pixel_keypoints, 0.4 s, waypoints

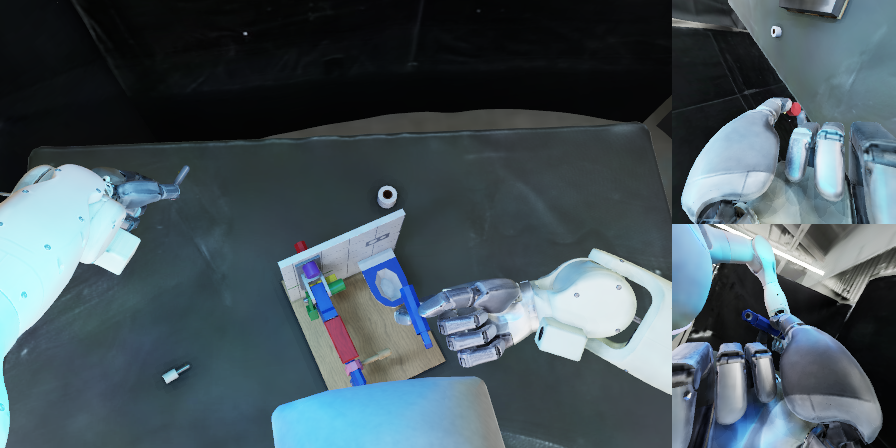R 91 102 677, -78 3 -62, 53 -48 -69, 14, tips -38 -85 195, -36 -104 194, -20 -77 98, -1 -80 91, 17 -86 81. L -242 -44 870, 67 8 74, -74 -4 67, 18, tips -43 85 193, -43 111 194, -20 75 101, 1 78 94, 18 84 83. Camera 1037, 0 -33 -94

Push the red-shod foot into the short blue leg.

R668623514589691565594688574t500500500m500500500r500500500 L310399424387447414393455424r500500500
